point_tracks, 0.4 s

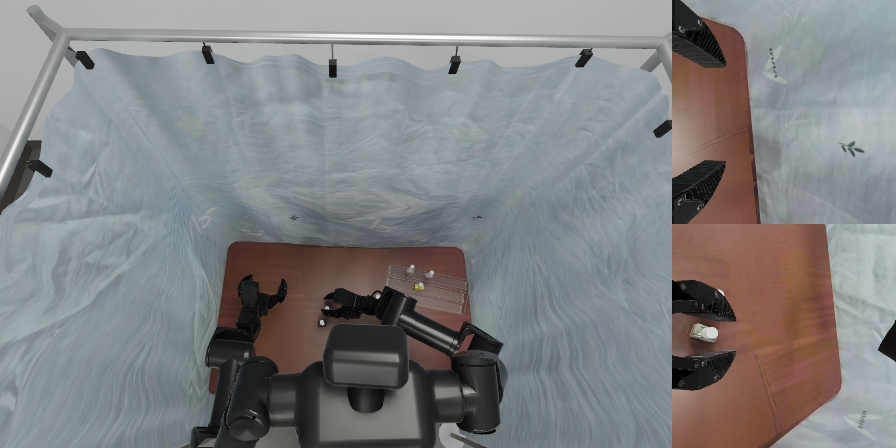R -36 305 1375, -70 14 70, 20 -90 39, 36. L -239 188 1293, 13 -53 84, 99 13 -8, 105. Camera 1486, 0 -40 -92
0: (349.6, 305.6, 1.291)
1: (324.9, 312.6, 1.364)
2: (328.1, 297.9, 1.386)
10: (257.6, 301.1, 1.193)
11: (285.7, 279.7, 1.288)
12: (251.1, 274.7, 1.298)

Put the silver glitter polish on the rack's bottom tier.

0: (349.5, 307.2, 1.311)
1: (325.1, 314.2, 1.384)
2: (328.3, 299.4, 1.406)
10: (257.7, 301.2, 1.193)
11: (285.7, 279.8, 1.289)
12: (251.1, 274.7, 1.298)
